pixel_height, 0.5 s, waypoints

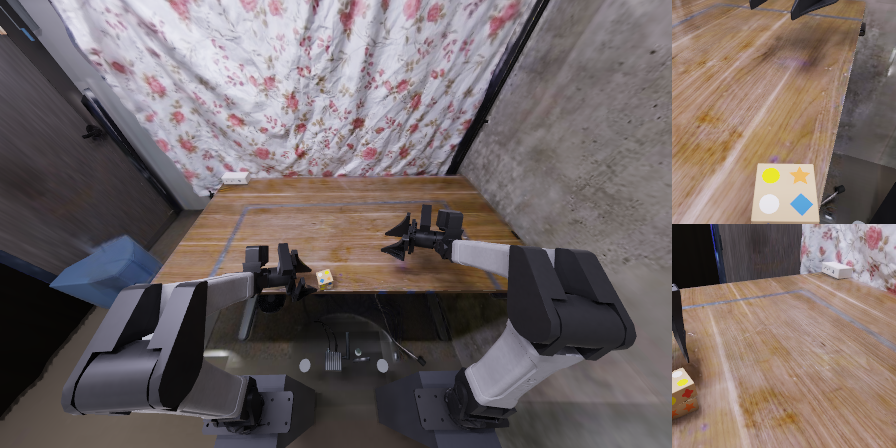R 170 522 408, -92 18 35, 36 1 93, 74. L -93 591 301, 88 36 30, 33 -1 -94, 74. Camera 644, -1 72 69, 100 1 0

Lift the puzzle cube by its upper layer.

R387242122 L324277046501501499500
